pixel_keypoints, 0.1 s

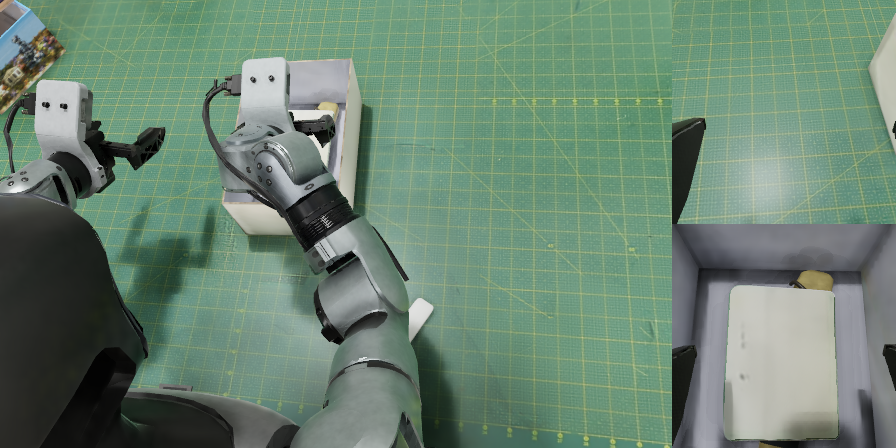R -51 -120 740, 19 -37 91, 98 1 -20, 81. L -244 -110 705, 28 -54 79, 96 13 -25, 81. Camera 694, -17 -41 -90

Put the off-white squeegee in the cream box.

R456380427434332432522323433 L228434500333366499254354501
